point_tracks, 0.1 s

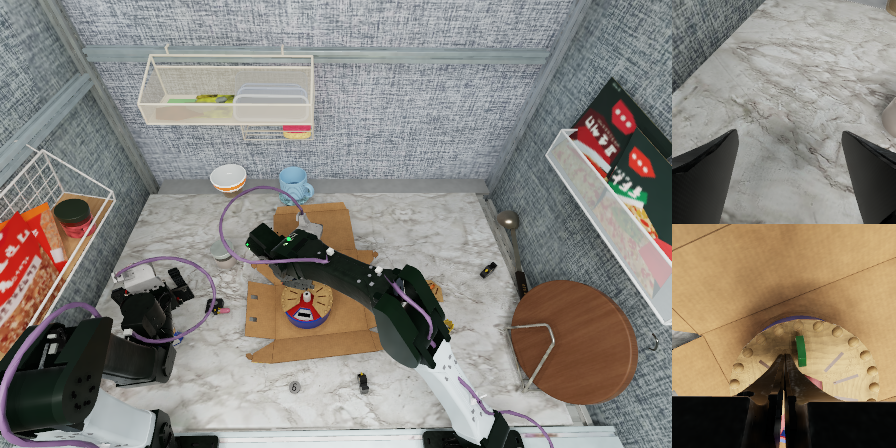R -80 145 840, 14 13 98, 97 18 -16, 0. L -432 146 807, -43 -59 68, 90 -35 26, 85. Camera 806, 1 -65 -76
0: (291.9, 283.1, 0.722)
1: (301.0, 279.9, 0.841)
2: (308.4, 281.6, 0.838)
10: (163.9, 322.3, 0.726)
11: (182.4, 275.2, 0.821)
12: (138.0, 291.9, 0.794)

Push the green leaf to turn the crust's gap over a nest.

0: (299.3, 282.1, 0.720)
1: (307.1, 278.9, 0.840)
2: (314.6, 280.6, 0.836)
10: (163.9, 322.4, 0.726)
11: (182.4, 275.2, 0.821)
12: (138.1, 291.9, 0.794)
